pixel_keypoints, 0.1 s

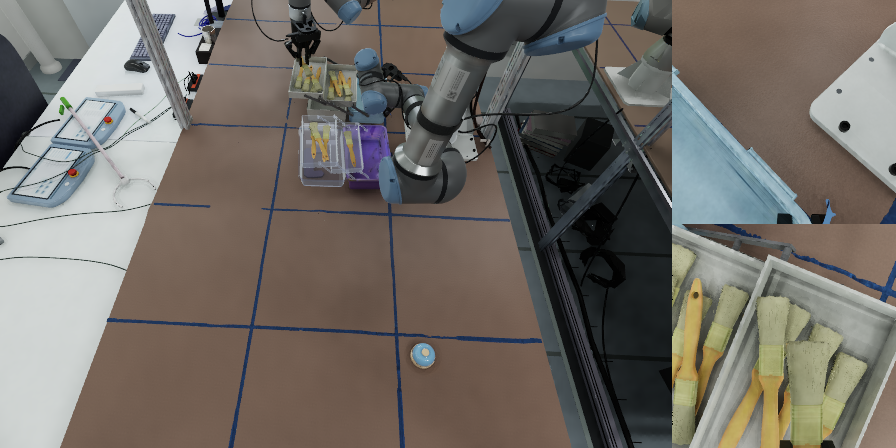R -124 -624 1421, -2 55 83, -94 27 -20, 21. L 189 -438 1444, 31 26 92, 67 63 -40, 16. Camera 1009, 2 -56 -83

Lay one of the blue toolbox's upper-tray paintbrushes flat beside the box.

R466212499470257497465258500 L542307500549335502546332498
